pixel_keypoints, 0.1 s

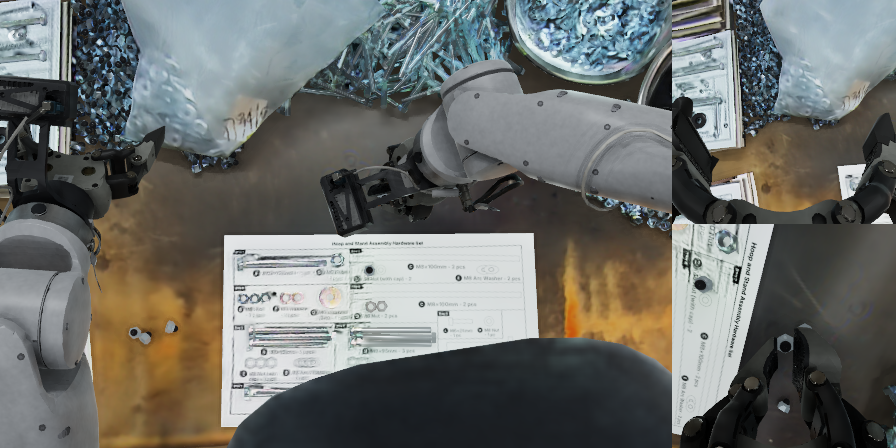R 62 -32 1022, -36 28 89, -31 -93 17, 11. L -241 -99 837, 4 -71 71, 100 7 1, 121. Camera 1047, 0 -18 -98

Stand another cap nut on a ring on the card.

R597452492554509494548479493
